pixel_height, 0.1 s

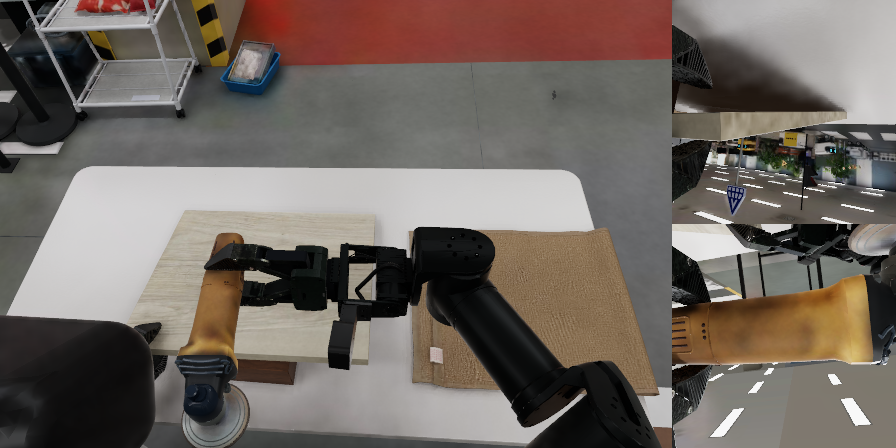R -215 603 364, -100 -3 5, 4 -99 13, 48. L -357 807 369, 45 22 86, 3 -97 23, 47. Camera 886, -5 80 59, 100 7 0

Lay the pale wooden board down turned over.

R212276282500500500459 L163333082501499500503
